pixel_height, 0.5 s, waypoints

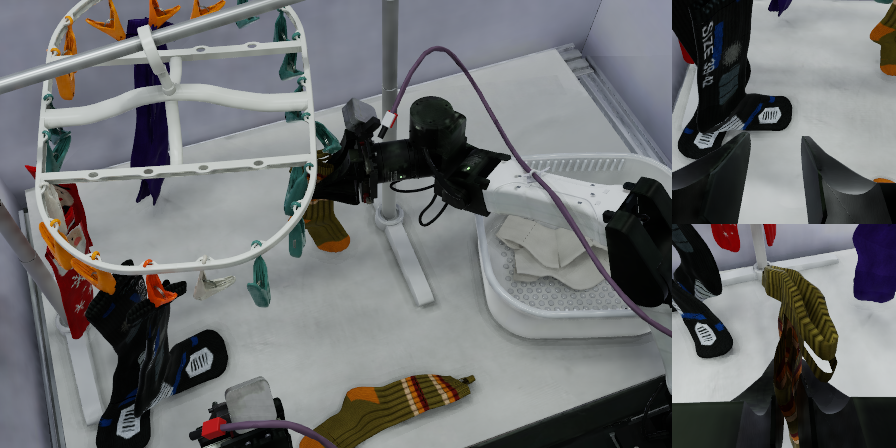R -33 860 613, -99 6 -13, -13 2 99, 4. L -113 794 269, -38 15 91, 92 1 38, 35. Camera 1097, 0 84 54, 100 0 0

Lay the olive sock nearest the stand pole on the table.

R312188236500499501496 L233406305502499499501
